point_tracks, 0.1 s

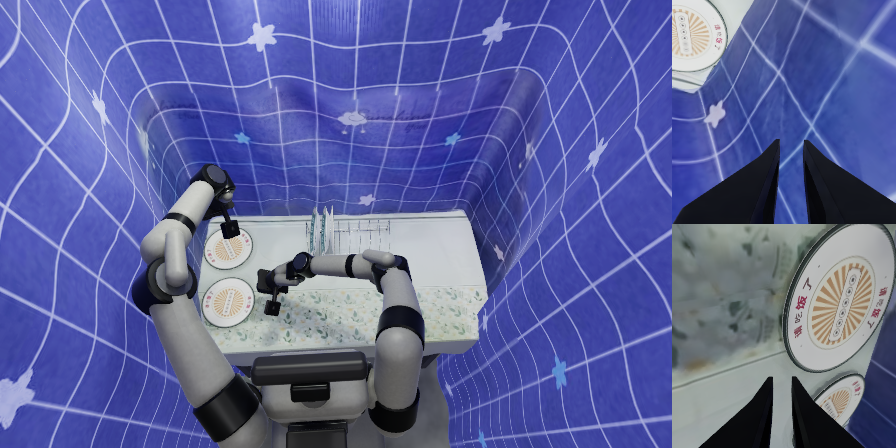R -241 217 1276, -52 43 74, -85 -23 -47, 13. L -373 -22 1063, -62 43 66, -59 30 -75, 16. Camera 1270, 0 -52 -85
0: (277.7, 277.8, 1.187)
1: (267.6, 290.4, 1.283)
2: (258.3, 289.0, 1.268)
10: (218.7, 195.2, 0.984)
11: (194.7, 217.9, 1.049)
12: (205.9, 214.3, 1.076)

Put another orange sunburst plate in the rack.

0: (276.7, 282.4, 1.197)
1: (264.4, 295.2, 1.289)
2: (255.2, 293.6, 1.272)
10: (218.7, 195.1, 0.984)
11: (194.7, 217.9, 1.049)
12: (206.0, 214.2, 1.076)
